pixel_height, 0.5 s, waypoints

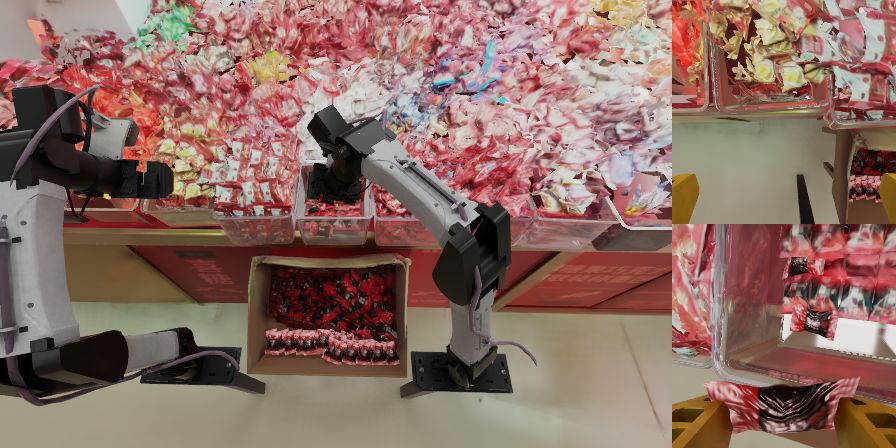R -31 642 429, -31 93 18, 95 31 1, 48. L -372 507 377, 0 86 51, 100 2 -3, 94. Camera 835, -1 87 49, 100 1 0

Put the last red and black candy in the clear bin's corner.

R326189194497499502488 L137181328
